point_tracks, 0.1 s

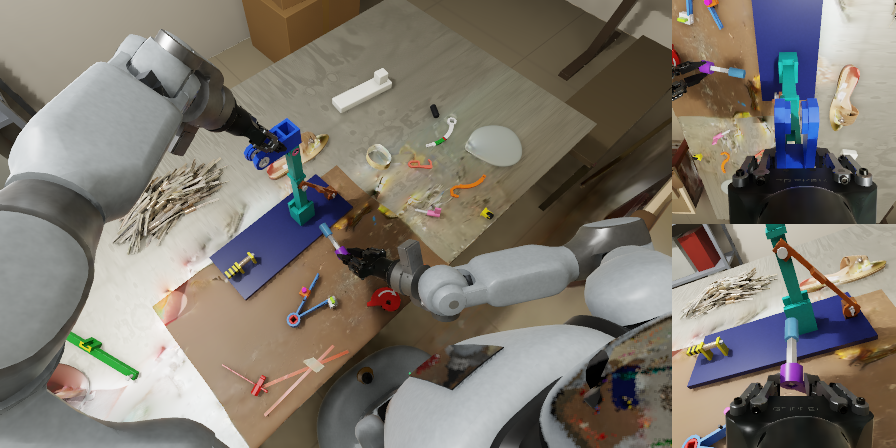R 20 74 903, -64 -20 74, 74 -40 54, 28. L -125 -169 734, 36 7 93, -70 -64 32, 42. Camera 960, 0 -44 -90
0: (378.0, 266.2, 0.814)
1: (337.0, 257.1, 0.890)
2: (350.6, 248.7, 0.916)
10: (241.5, 123.9, 0.622)
11: (267.1, 134.8, 0.744)
12: (286.1, 151.7, 0.724)

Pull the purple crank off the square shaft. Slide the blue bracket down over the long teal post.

0: (377.9, 266.3, 0.814)
1: (341.0, 254.6, 0.897)
2: (346.7, 251.1, 0.908)
10: (243.6, 127.8, 0.630)
11: (275.0, 143.8, 0.745)
12: (281.1, 149.2, 0.739)
